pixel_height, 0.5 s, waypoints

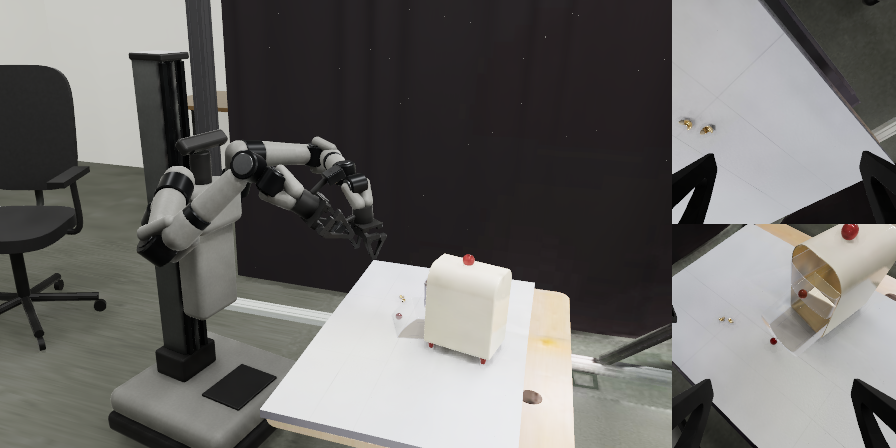R 14 465 1256, 76 59 27, 33 1 -94, 89. L 82 642 1547, 8 100 4, -49 0 87, 89. Base. Camera 764, 0 34 94, 100 0 0

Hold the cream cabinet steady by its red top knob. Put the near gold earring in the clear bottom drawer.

R342227299500500500500 B523508492
